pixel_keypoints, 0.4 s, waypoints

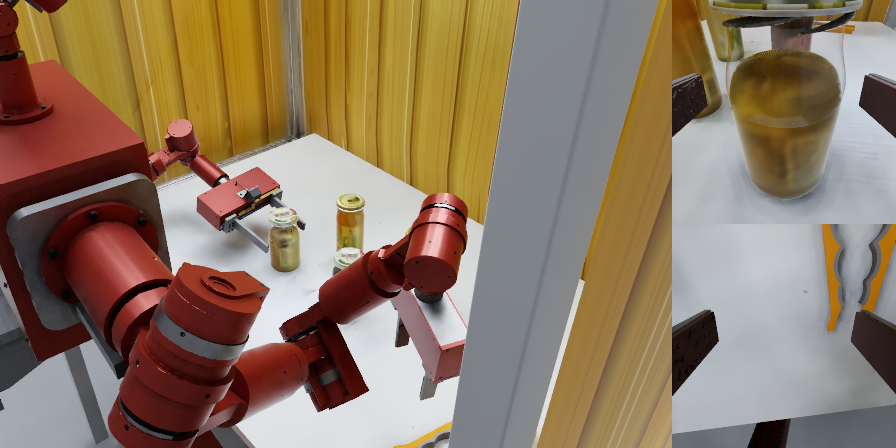R 111 200 896, -1 70 72, 32 68 -66, 81. L -108 21 1270, 72 57 -40, -67 43 -60, 94. Camera 815, 0 -82 -57

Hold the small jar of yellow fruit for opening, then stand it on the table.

R584625512558656510590737520 L411471497437533506463508487
